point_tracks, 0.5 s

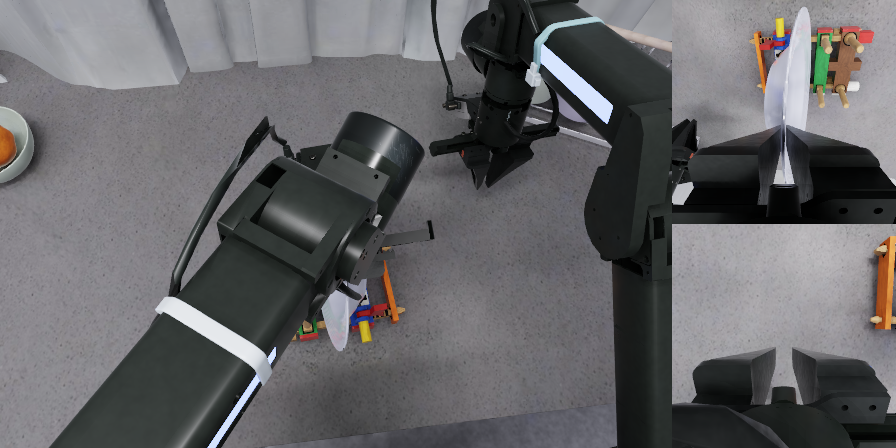R 206 -59 707, 2 64 77, -98 17 -11, 15. L 7 32 530, 7 11 99, -99 15 5, 4. Camera 756, 1 -38 -92
0: (503.3, 111.8, 0.615)
1: (495.5, 179.4, 0.709)
2: (471.7, 183.5, 0.705)
10: (334.8, 247.6, 0.411)
11: (331.4, 256.1, 0.531)
12: (353.8, 252.7, 0.530)

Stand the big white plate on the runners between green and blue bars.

0: (503.5, 111.8, 0.615)
1: (495.2, 179.5, 0.709)
2: (472.0, 183.5, 0.705)
10: (333.4, 253.3, 0.425)
11: (332.2, 259.8, 0.544)
12: (350.6, 257.1, 0.543)
